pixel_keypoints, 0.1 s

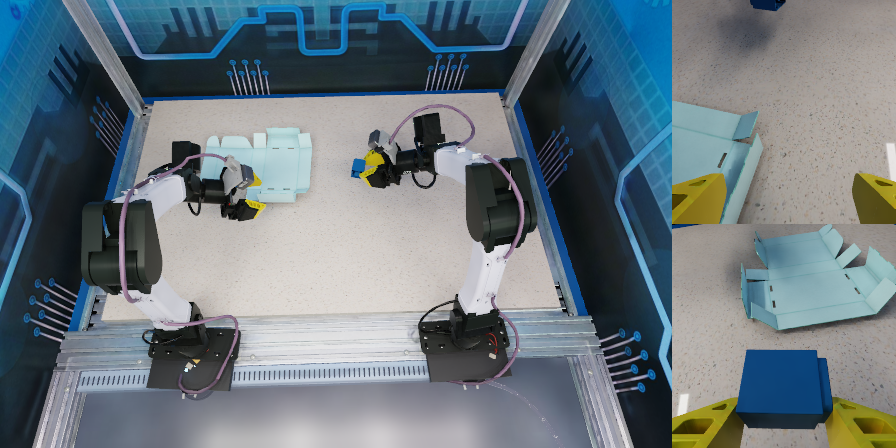R 75 -140 1021, -89 8 45, 18 -84 51, 40. L -187 -71 974, 86 3 51, 23 87 -44, 64. Camera 958, 0 -47 -88

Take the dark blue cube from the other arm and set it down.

R586404506540413524542404503 L370453491424482486419436491
